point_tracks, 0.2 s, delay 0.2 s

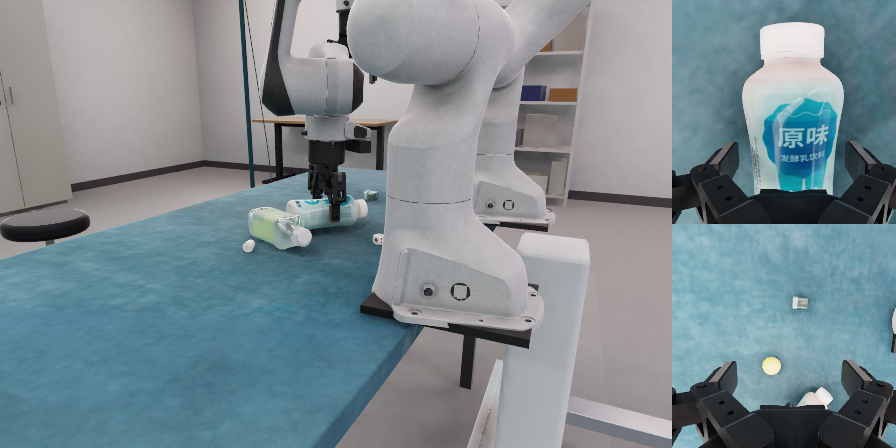R 45 -347 1136, 1 96 28, 90 11 -41, 85. L -22 -20 979, -2 97 26, 41 25 -88, 85. Camera 276, 0 -96 -27
0: (354.4, 28.3, 1.103)
1: (335.0, 81.8, 1.157)
2: (374.7, 81.0, 1.114)
10: (326.5, 156.9, 0.947)
11: (335.8, 220.3, 0.933)
12: (316.1, 208.8, 1.025)

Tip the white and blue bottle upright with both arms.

10: (326.9, 155.9, 0.945)
11: (335.9, 219.5, 0.930)
12: (316.2, 208.0, 1.022)
